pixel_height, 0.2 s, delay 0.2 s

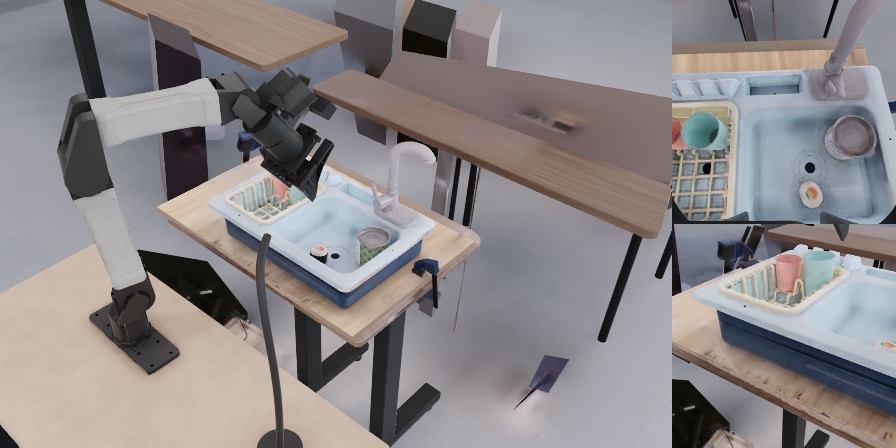R -65 695 1027, 44 79 43, 70 0 -72, 60. Camera 881, 0 60 80, 100 0 0

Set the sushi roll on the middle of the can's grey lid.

R309212149495495505498
